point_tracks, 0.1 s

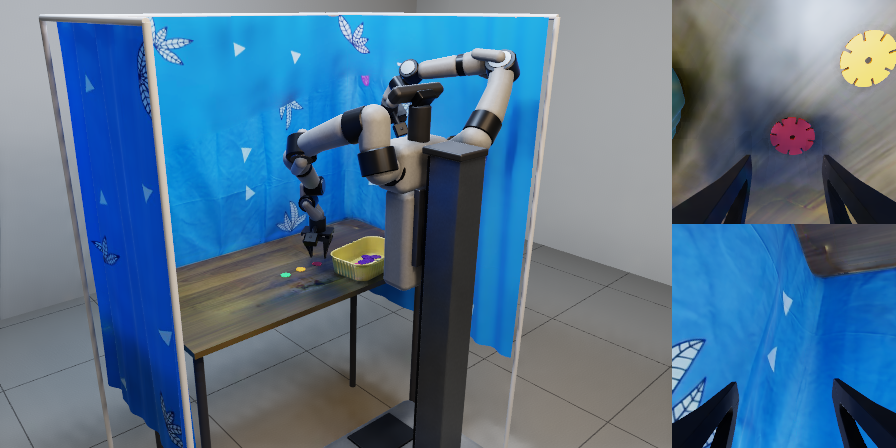R 174 -324 2012, 0 51 86, -92 33 -20, 59. L -60 104 2014, 1 94 35, -98 -6 20, 45. Camera 824, 0 -94 -34
0: (389.9, 104.4, 1.909)
1: (397.5, 125.2, 2.020)
2: (376.6, 132.1, 2.004)
10: (317.6, 221.5, 1.972)
11: (309.1, 253.8, 2.020)
12: (327.6, 255.2, 2.007)

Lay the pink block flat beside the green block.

0: (389.9, 104.4, 1.909)
1: (397.7, 125.2, 2.020)
2: (376.4, 132.2, 2.004)
10: (317.2, 217.0, 1.966)
11: (308.2, 249.4, 2.014)
12: (327.2, 251.0, 2.001)
